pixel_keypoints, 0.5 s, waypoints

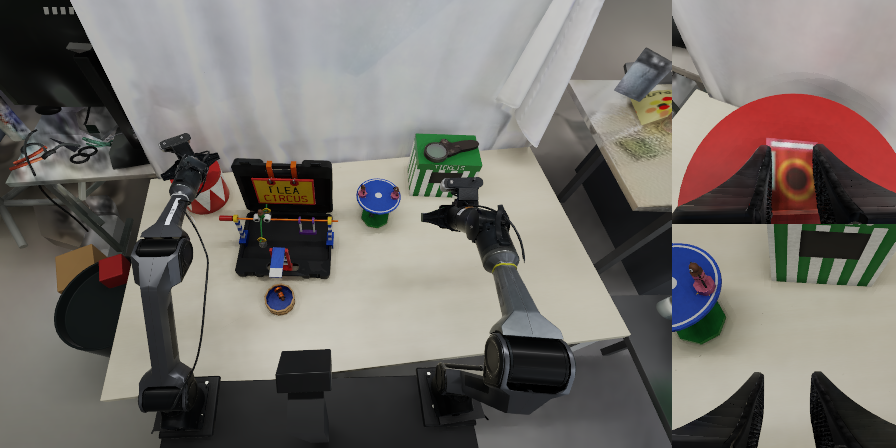R 278 -25 870, -1 -12 99, 100 -1 0, 26. L -439 -179 1060, -40 -20 90, 85 -44 28, 23. Camera 950, 0 -54 -84

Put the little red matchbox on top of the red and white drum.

R630493500601485500623485500 L358420512362413510351420512
